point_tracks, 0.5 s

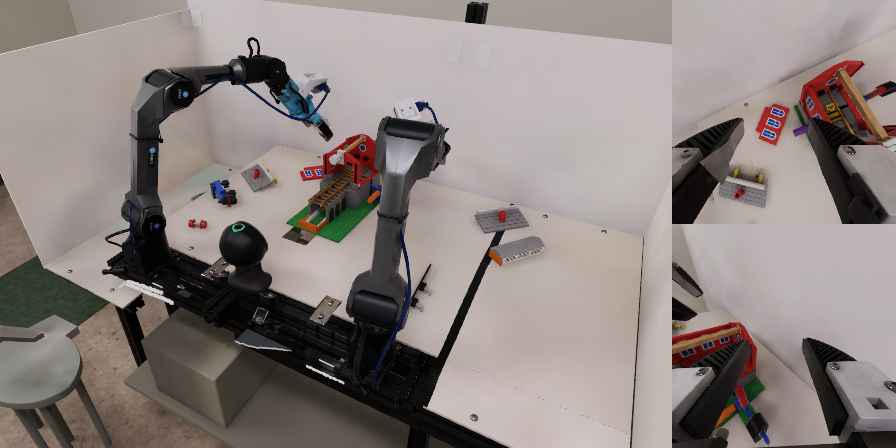R 165 -234 1221, -17 -34 92, 94 -34 5, 70. L -50 -262 1307, 45 42 79, 58 53 -62, 83. Camera 840, 0 -82 -57
0: (414.8, 141.8, 1.111)
1: (383.4, 139.1, 1.219)
2: (416.0, 127.6, 1.224)
10: (295.2, 102.2, 1.212)
11: (328.3, 137.1, 1.275)
12: (307.7, 122.0, 1.338)

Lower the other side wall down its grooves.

0: (414.7, 141.8, 1.110)
1: (383.5, 139.0, 1.219)
2: (415.8, 127.6, 1.224)
10: (284.9, 114.8, 1.284)
11: (313.0, 153.6, 1.326)
12: (301.9, 137.6, 1.403)
